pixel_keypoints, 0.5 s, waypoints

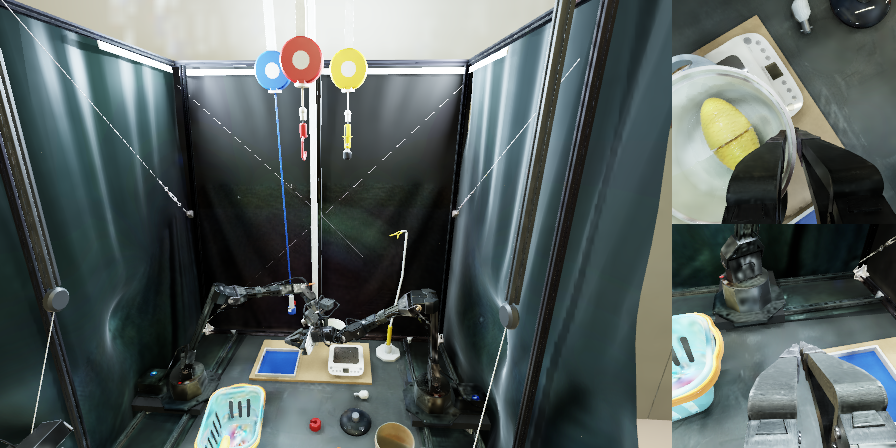R -187 447 1239, -96 13 25, 20 -29 94, 0. L -47 471 1379, 46 89 -5, -53 22 -82, 3. Camera 1026, 1 -96 -28

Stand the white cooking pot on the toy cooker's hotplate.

R481673500451677499452672499 L488632510501670512502668505
